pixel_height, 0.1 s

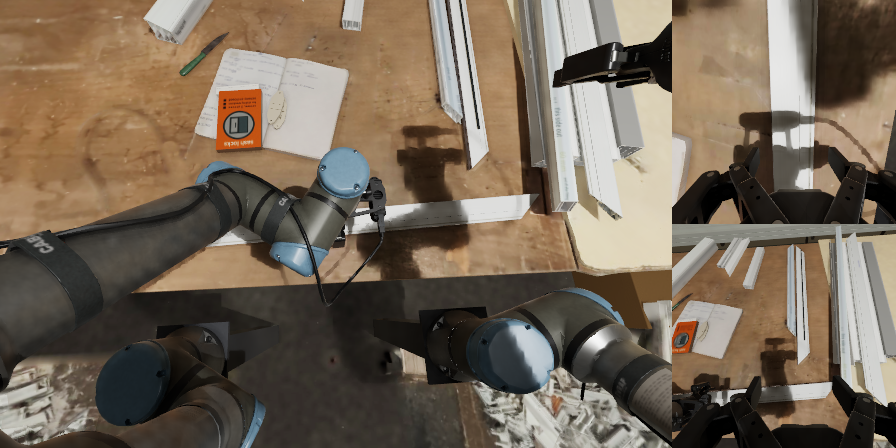R 355 333 309, -2 87 50, 100 1 3, 87. L 19 706 221, 0 100 7, 10 7 -99, 88. Camera 728, 3 96 29, 100 -3 0

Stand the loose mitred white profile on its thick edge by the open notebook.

L334220020500500500500
